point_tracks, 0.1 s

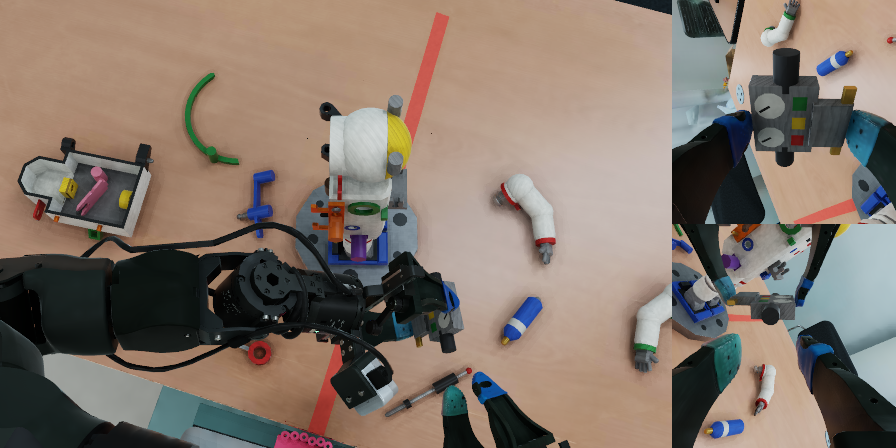R 127 160 701, -34 -89 32, 51 -45 -73, 33. L 93 91 735, 85 15 51, -52 46 72, 57. Camera 912, 0 -31 -95
0: (520.3, 518.5, 0.663)
1: (450.8, 399.2, 0.720)
2: (486.7, 383.2, 0.681)
10: (326.2, 303.4, 0.673)
11: (405.7, 327.9, 0.763)
12: (452.4, 299.3, 0.707)

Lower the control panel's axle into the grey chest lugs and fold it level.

0: (515.6, 509.0, 0.666)
1: (447.2, 390.9, 0.724)
2: (482.7, 374.5, 0.685)
10: (326.5, 303.3, 0.673)
11: (417.8, 320.5, 0.747)
12: (439.6, 307.1, 0.721)
